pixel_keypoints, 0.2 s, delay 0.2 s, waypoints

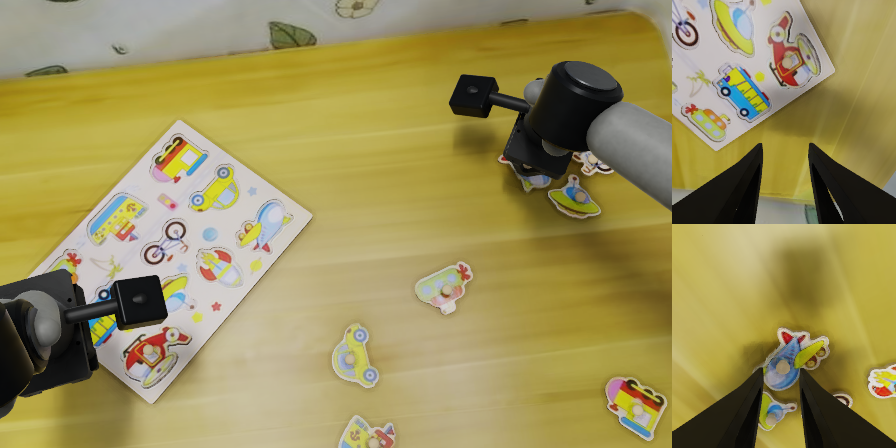R 229 -77 909, -1 32 95, 40 -87 30, 28. L -260 122 762, 0 31 95, 29 91 -30, 35. Camera 869, 0 -32 -95

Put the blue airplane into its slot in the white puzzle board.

R718339512685431511696385509 L196650500246726499234641501
